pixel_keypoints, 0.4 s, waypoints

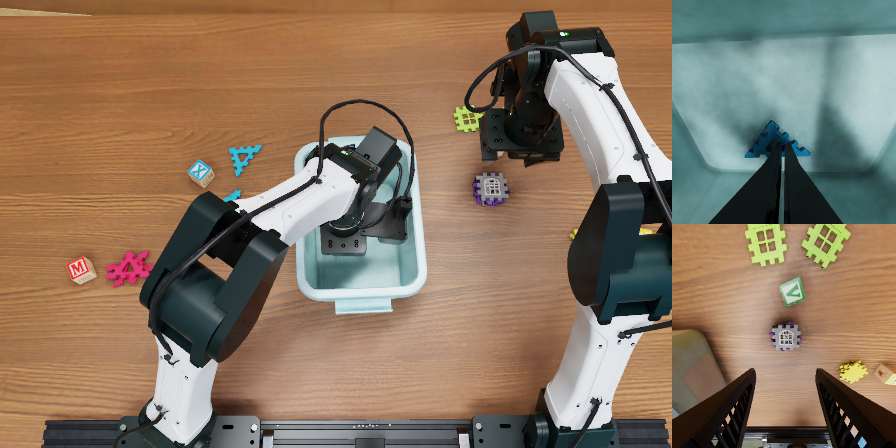R 260 -99 865, 1 37 93, 100 1 -2, 58. L 11 21 924, 0 31 95, 1 95 -31, 3. Camera 896, -1 -34 -94

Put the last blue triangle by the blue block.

R694339500643403500698403500 L514495504515542502514527501
